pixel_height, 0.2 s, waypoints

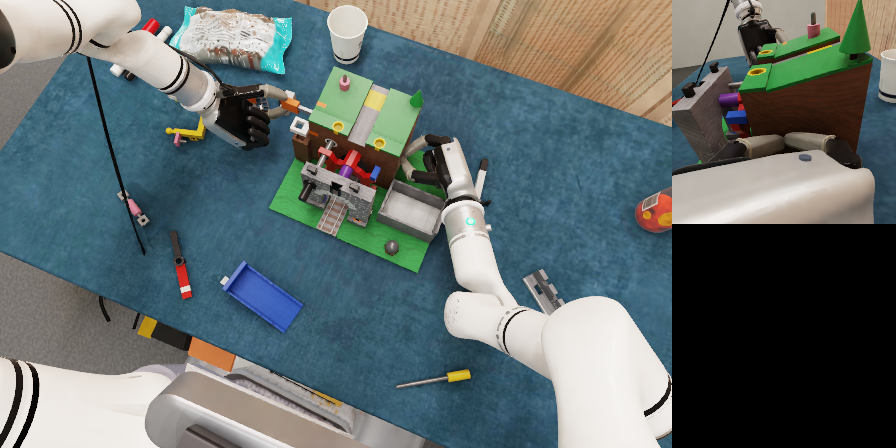R 111 677 329, -91 24 35, 38 13 91, 0, tips -4 84 121, -1 110 126, -9 86 77, -27 86 72, -46 90 69. L -85 662 424, 97 4 26, -3 100 -2, 21, tips -2 74 133, 0 119 140, 10 86 85, 28 87 81, 46 93 78. Camera 767, 0 95 30, 100 0 0

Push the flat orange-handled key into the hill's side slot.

Ri500500500m500500500 L290105105500500500479t500500500i500500500
